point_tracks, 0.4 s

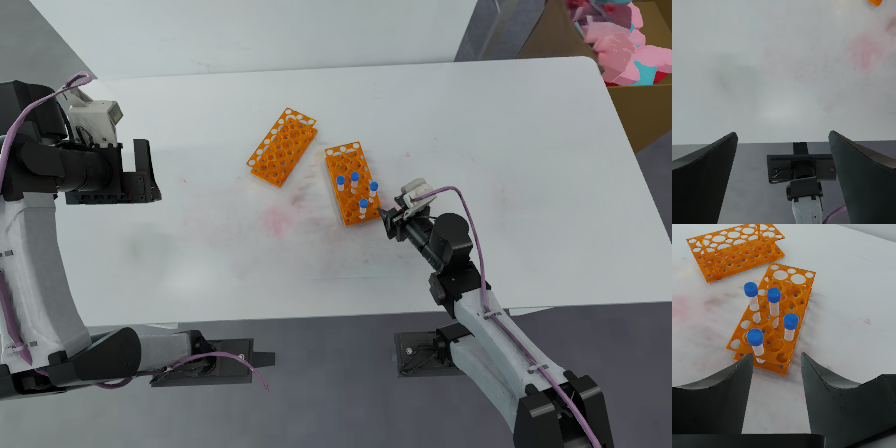R 120 -42 762, -51 -69 51, 85 -51 15, 44. L -366 -55 606, -1 -13 99, 100 -2 1, 87. Camera 852, -2 -36 -93
0: (423.2, 244.0, 0.701)
1: (377.3, 212.6, 0.757)
2: (400.8, 198.3, 0.767)
10: (82.0, 195.9, 0.487)
11: (161.4, 192.6, 0.606)
12: (101.3, 193.5, 0.605)

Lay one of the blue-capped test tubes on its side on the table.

0: (417.6, 245.6, 0.722)
1: (369.9, 216.4, 0.766)
2: (391.1, 200.3, 0.778)
